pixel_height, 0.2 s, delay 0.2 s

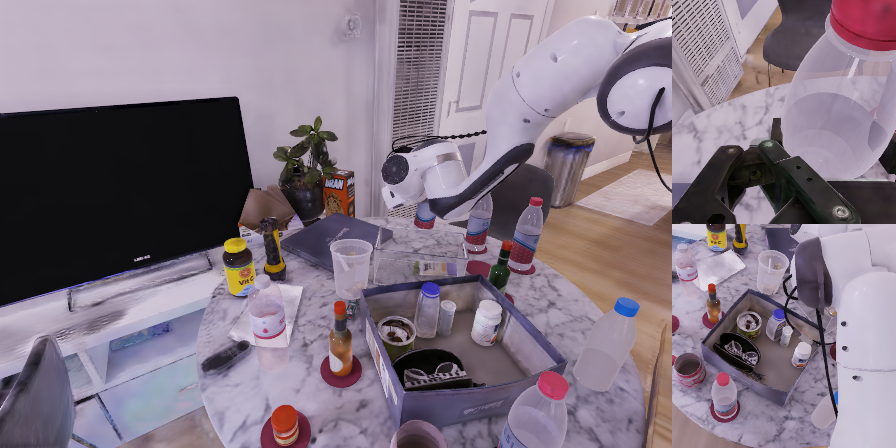R 288 401 945, 47 51 72, 79 13 -60, 66. Camera 600, -1 46 89, 100 2 0

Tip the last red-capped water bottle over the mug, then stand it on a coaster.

R430200196500500500460
